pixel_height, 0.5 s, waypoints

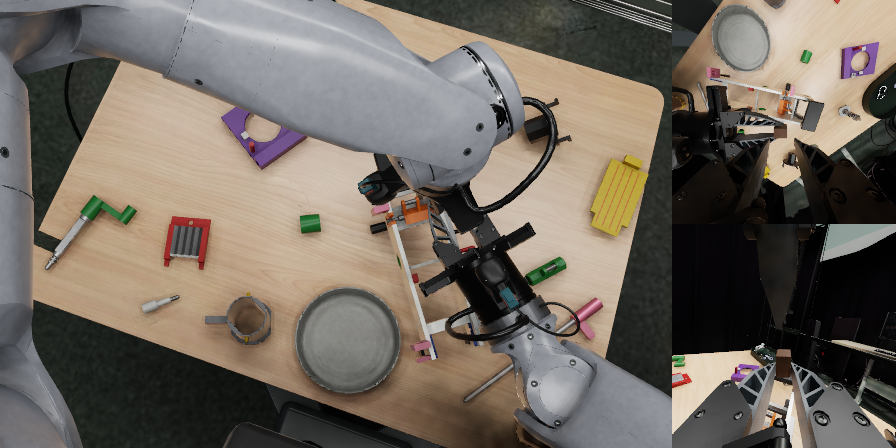R 118 759 260, -48 -7 88, 87 -17 46, 15. L 110 704 261, 12 98 14, -47 -7 88, 29. Camera 937, 0 96 29, 100 0 0

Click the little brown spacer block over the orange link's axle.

R438194182501500500485 L436186201502499501500
